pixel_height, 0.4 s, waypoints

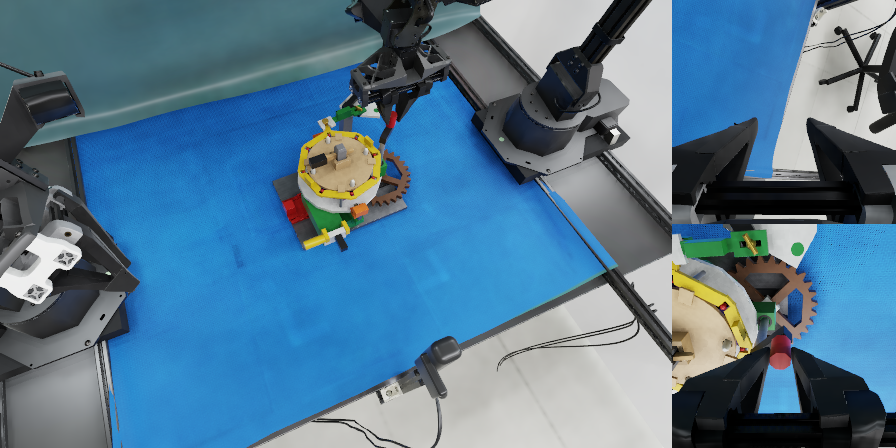R 106 479 459, -1 100 -1, 91 1 42, 15. L -198 348 128, 57 81 -13, 58 -50 -64, 37. Camera 646, 2 89 46, 100 -2 0

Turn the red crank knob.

R399118167501500499485 L122270298500500500501
